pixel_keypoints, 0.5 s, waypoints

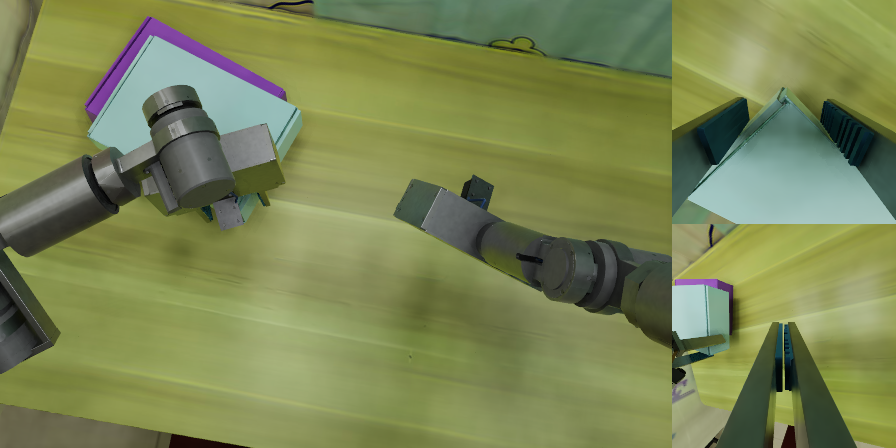R 109 -9 926, -24 -15 96, 85 43 28, 1. L -126 -26 1016, 7 26 96, -96 27 -1, 66. Camera 1064, 0 -25 -97

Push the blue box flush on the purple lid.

R637514500586481499605495501 L377411503362473502430444502
